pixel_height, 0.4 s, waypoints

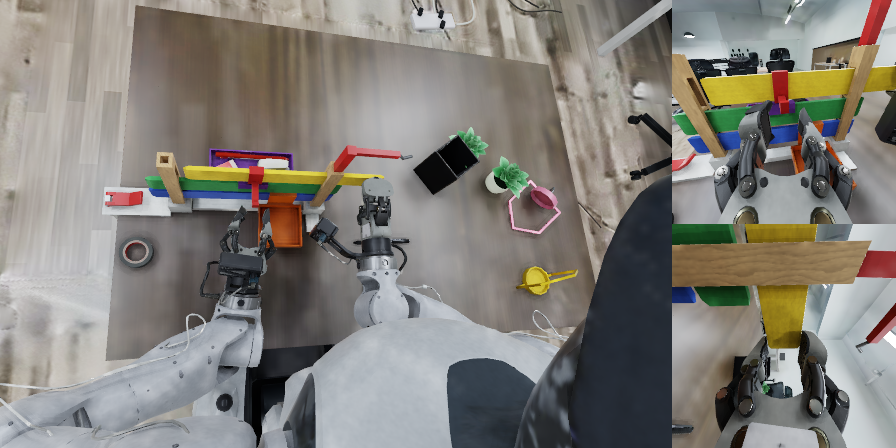R 256 689 270, -6 0 100, 0 -100 0, 43. L 33 714 204, 9 -24 97, 100 3 -8, 33. Camera 875, 25 94 25, 97 -26 0

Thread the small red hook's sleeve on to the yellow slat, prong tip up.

R371185186500500500457 L253219157500499500501
